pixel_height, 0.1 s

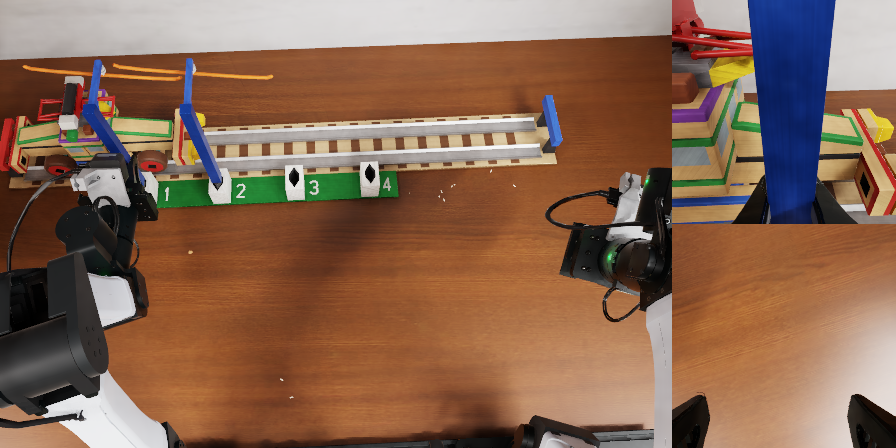R 346 708 236, 11 92 36, 96 0 -29, 68. L -333 785 419, -4 15 99, 100 0 4, 16. Camera 899, 0 93 37, 100 0 0

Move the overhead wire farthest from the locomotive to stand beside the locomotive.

R597258191500500500501 L130172104495499497484
